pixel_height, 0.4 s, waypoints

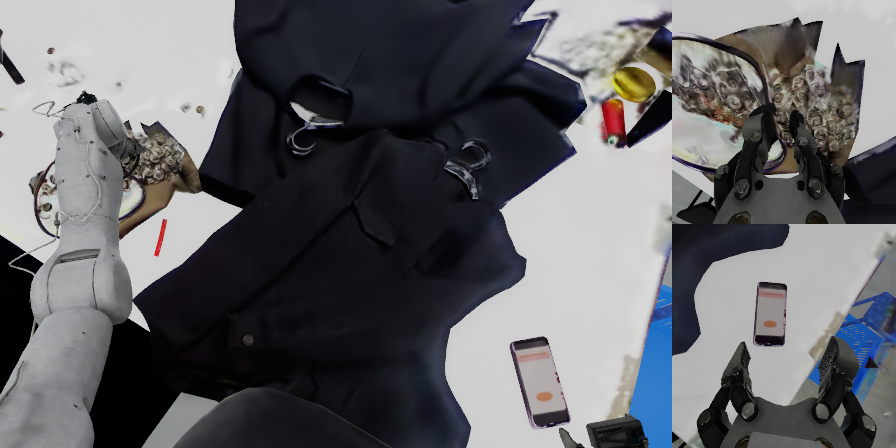R 430 898 -15, -4 64 77, 97 -15 18, 99. L -471 984 536, -18 94 29, 85 0 53, 17. Camera 1012, 0 93 36, 100 0 0

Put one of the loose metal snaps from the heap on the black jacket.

R592425114500500500501 L126160093501519501483
